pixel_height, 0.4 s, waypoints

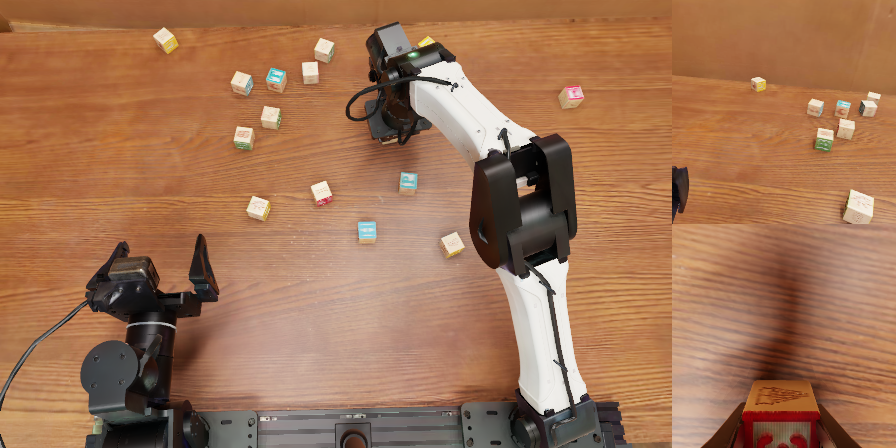R 99 766 444, -4 98 22, 98 -1 22, 29. L -232 604 173, -5 11 99, 99 -8 6, 96. Camera 790, 0 95 32, 100 0 0

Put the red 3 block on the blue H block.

R388141085502500501490 L161247186
